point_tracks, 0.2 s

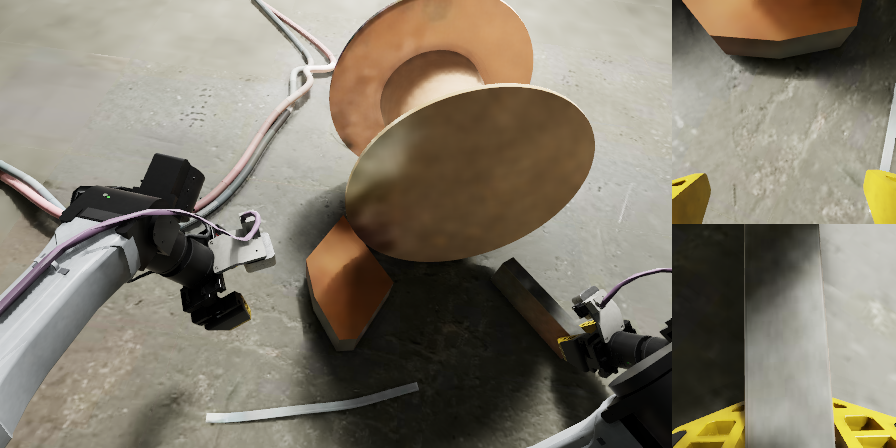R 424 208 753, -36 7 93, 85 -39 36, 30. L -147 93 619, 39 42 82, 33 76 -55, 80. Camera 745, 7 -58 -81
0: (639.6, 353.4, 0.641)
1: (561.7, 345.8, 0.744)
2: (579.7, 332.2, 0.762)
10: (180.2, 258.3, 0.520)
11: (243.8, 316.6, 0.591)
12: (230.1, 259.5, 0.646)

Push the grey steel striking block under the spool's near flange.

0: (652.3, 340.7, 0.624)
1: (576.3, 327.9, 0.734)
2: (591.9, 319.1, 0.744)
10: (180.1, 258.3, 0.520)
11: (243.7, 316.6, 0.591)
12: (230.2, 259.5, 0.646)
